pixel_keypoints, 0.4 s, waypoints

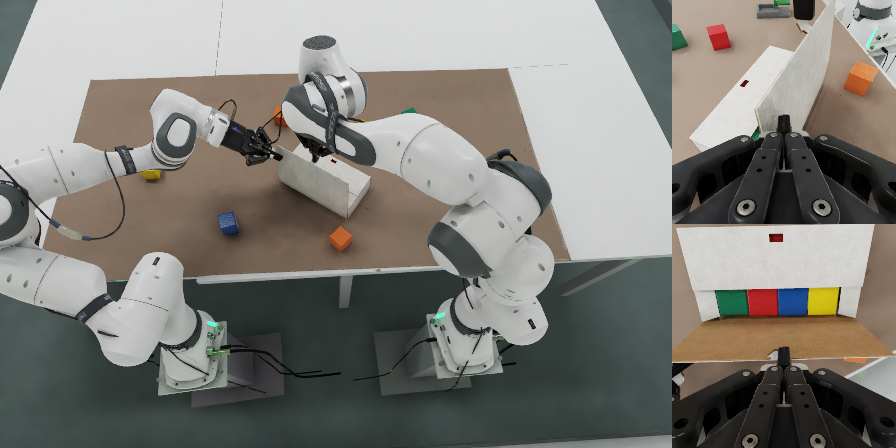R -56 -183 1083, -6 53 85, 83 50 -25, 0. L -170 -196 1146, 83 35 44, -15 89 -43, 1. Camera 1111, 1 -43 -90

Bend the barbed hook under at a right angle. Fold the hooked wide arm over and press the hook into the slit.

R479356509476402507480405509 L404373500442403502443398498
